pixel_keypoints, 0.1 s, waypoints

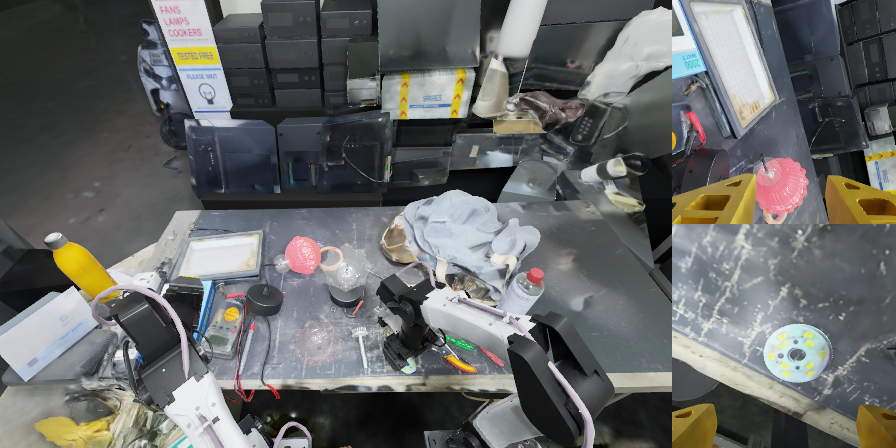R 175 318 768, 4 72 69, 83 -41 37, 61. L -304 138 645, -24 -33 91, 25 -93 -27, 31. Camera 842, -3 -70 -71

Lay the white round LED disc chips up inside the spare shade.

R580660502559709502586680504 L340655499355586500352614497
